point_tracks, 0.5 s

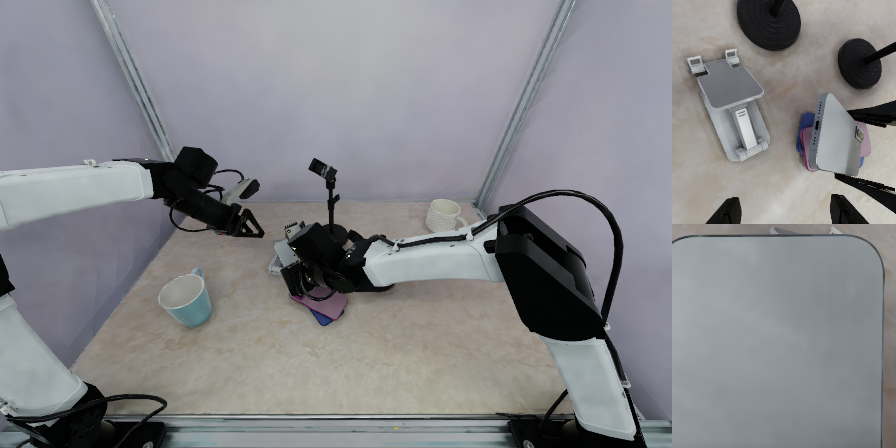R -87 113 627, -46 11 88, 79 -39 46, 71. L -204 21 615, 61 43 66, 73 2 -68, 51. Camera 575, 0 -77 -64
0: (320.7, 271.6, 0.521)
1: (285.1, 278.0, 0.605)
2: (316.4, 260.7, 0.648)
10: (206.8, 209.6, 0.536)
11: (260.7, 233.3, 0.591)
12: (246.2, 232.0, 0.640)

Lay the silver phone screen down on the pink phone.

0: (328.7, 267.4, 0.494)
1: (308.5, 289.4, 0.584)
2: (326.4, 279.1, 0.607)
10: (240.2, 238.4, 0.550)
11: (276.6, 256.9, 0.648)
12: (252.7, 252.3, 0.667)
